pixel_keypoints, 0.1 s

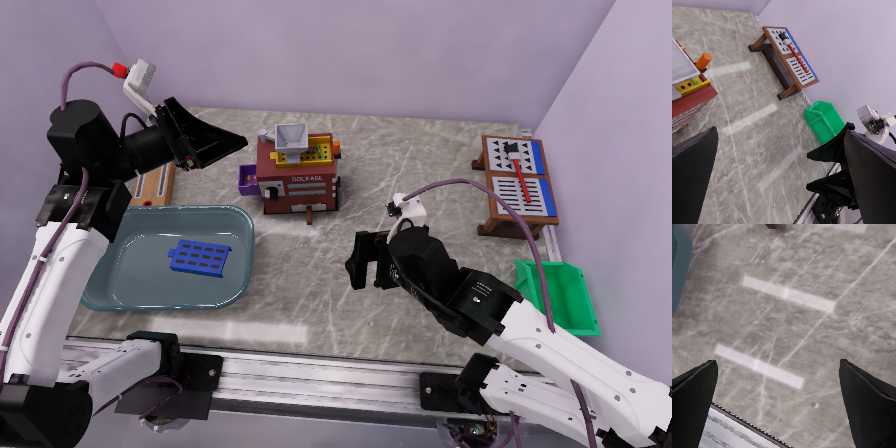R 66 66 715, -41 -34 85, 91 -11 40, 86. L -171 -135 615, 79 -49 35, 48 16 -86, 86. Camera 849, 1 -50 -87

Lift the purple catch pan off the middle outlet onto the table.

R573564534507529503552505513 L323441535402393552378380527
